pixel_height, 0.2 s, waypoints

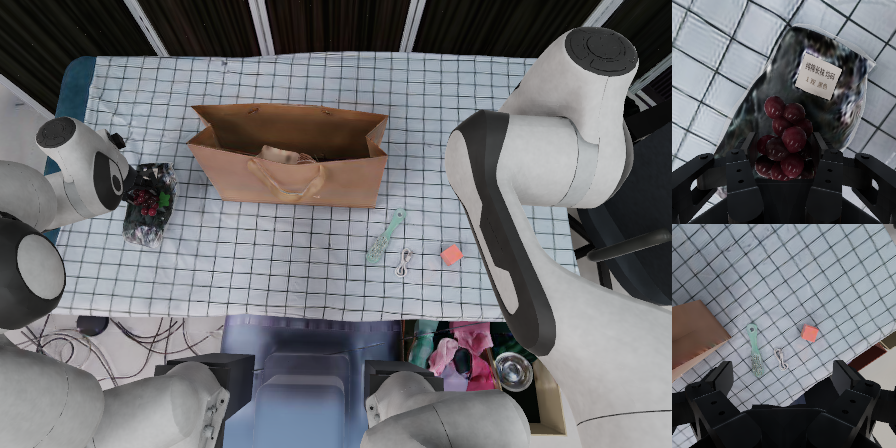R 256 666 266, 0 100 0, 78 0 -63, 85. L -490 973 336, 0 100 -1, 89 1 45, 46. Camera 1026, 0 97 26, 100 0 0

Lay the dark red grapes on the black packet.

R483175360500500500499 L143194047501500500461
